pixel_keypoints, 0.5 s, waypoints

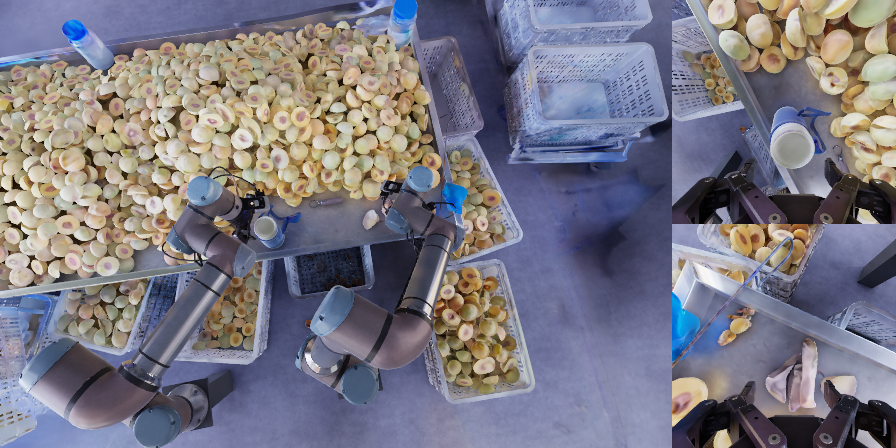R 242 -60 1305, 0 22 98, -84 53 -12, 87. L -253 3 1152, 25 28 93, 28 -94 21, 88. Camera 1354, 0 -22 -98

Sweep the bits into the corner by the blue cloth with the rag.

R573462494579463495553488495 L404484495427478495417525496
